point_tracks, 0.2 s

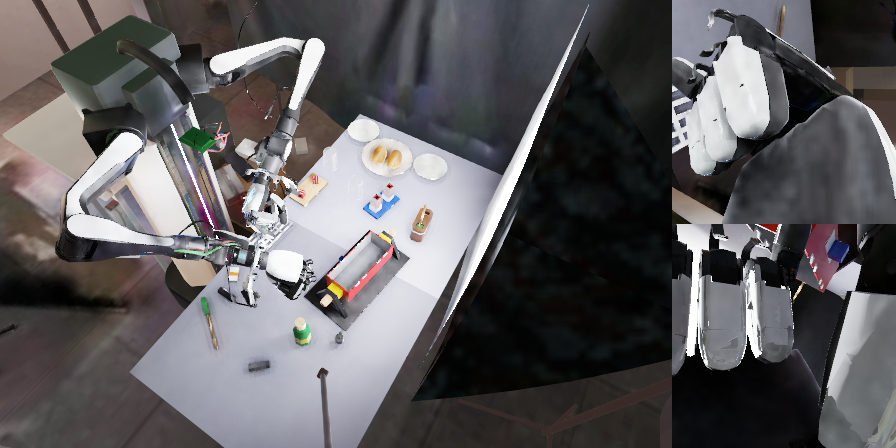R -110 171 1159, 24 32 92, -97 2 25, 34, tips 33 100 73, 35 39 78, 22 74 4, 40 70 -7, 51 71 -24. L -173 12 1265, 11 62 77, -57 68 -47, 39, tips 34 -101 84, 36 -35 86, 20 -70 21, 33 -71 6, 48 -69 -7. Camera 1161, 0 -56 -83
0: (279.4, 278.2, 1.049)
1: (305.0, 287.2, 1.153)
2: (286.1, 286.9, 1.166)
3: (0.033, 0.100, 0.073)
4: (0.035, 0.039, 0.078)
5: (0.022, 0.074, 0.004)
6: (0.040, 0.070, -0.007)
7: (0.051, 0.071, -0.024)
10: (268.1, 201.1, 1.172)
11: (271.3, 234.9, 1.252)
12: (283.9, 221.2, 1.279)
13: (0.034, -0.101, 0.084)
14: (0.036, -0.035, 0.086)
15: (0.020, -0.070, 0.021)
16: (0.033, -0.071, 0.006)
17: (0.048, -0.069, -0.007)

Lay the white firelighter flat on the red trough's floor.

0: (273.4, 275.9, 1.059)
1: (299.1, 285.3, 1.163)
2: (277.8, 287.1, 1.175)
10: (258.7, 196.6, 1.175)
11: (258.8, 229.5, 1.258)
12: (272.8, 215.2, 1.287)
